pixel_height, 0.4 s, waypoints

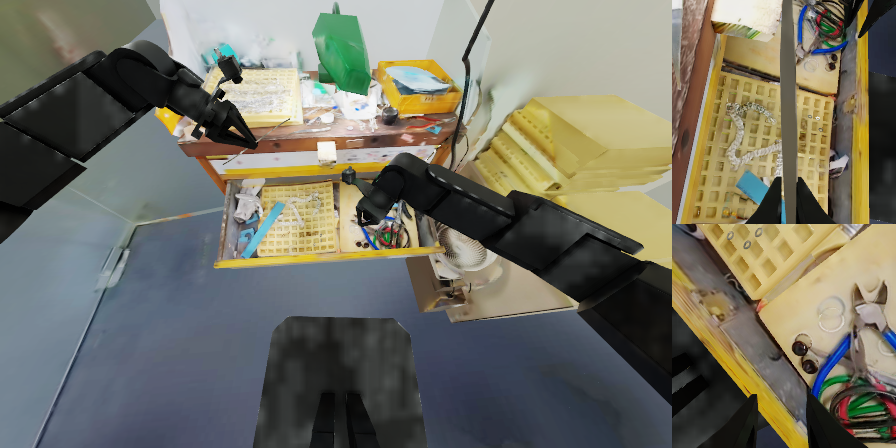R 75 420 268, -28 96 -2, 56 18 81, 25. L -181 253 359, 64 77 2, 17 -11 -98, 7. Base. Camera 567, 0 85 52, 100 0 0

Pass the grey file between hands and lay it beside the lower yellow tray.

R364224126499493463505 L234127321518505534493 B500500500
